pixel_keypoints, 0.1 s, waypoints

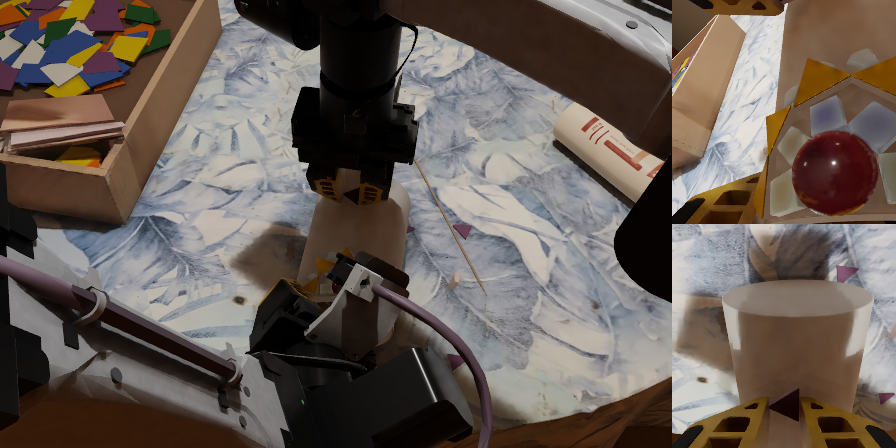R 14 -31 567, -2 60 80, 98 15 -9, 14. L -32 65 556, -14 -54 83, 79 44 42, 14. Camera 546, 1 -61 -79

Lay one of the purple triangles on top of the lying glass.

R520309509505456506525461508 L481760500474613495456601506
